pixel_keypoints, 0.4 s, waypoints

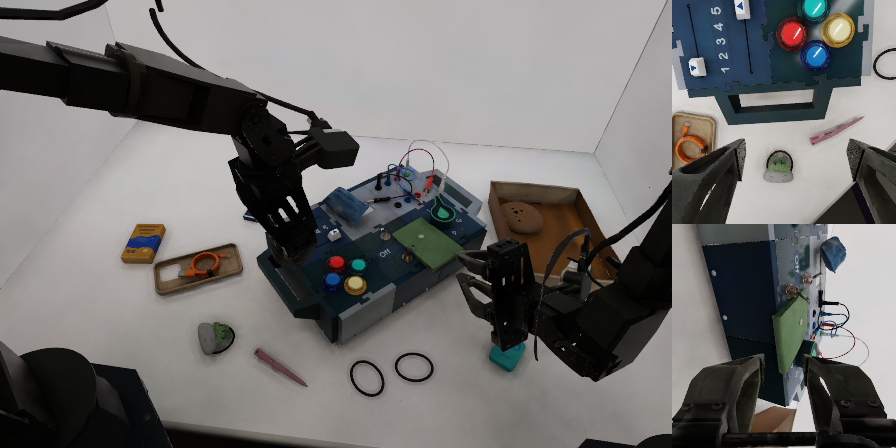R 188 63 607, -38 -31 87, -17 -90 -40, 32. L -68 20 529, 10 60 79, 47 67 -57, 70. Camera 586, 0 -69 -72

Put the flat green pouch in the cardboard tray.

R669604559613571547611532552 L425427500
